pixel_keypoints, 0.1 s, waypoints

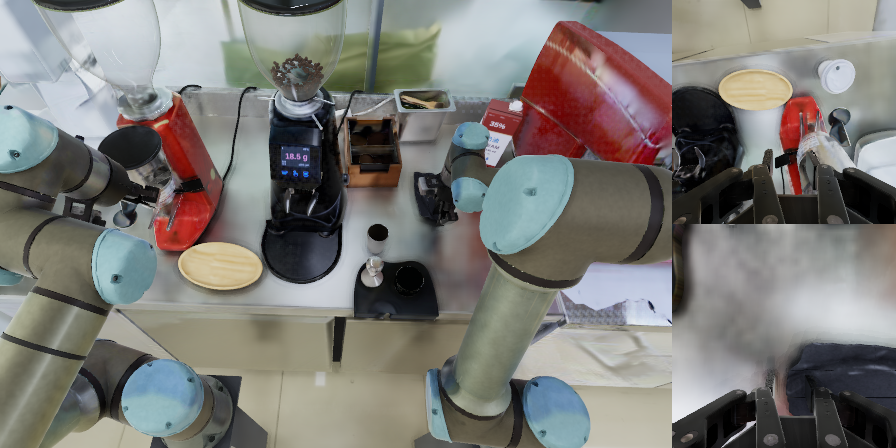R 294 -19 1115, -2 55 83, -12 -83 55, 34. L -365 -46 732, -2 15 99, -99 -17 0, 38. Camera 934, 2 -55 -83

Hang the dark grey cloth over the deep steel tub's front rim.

R613451501603495509602486492 L271439500290459500323468500
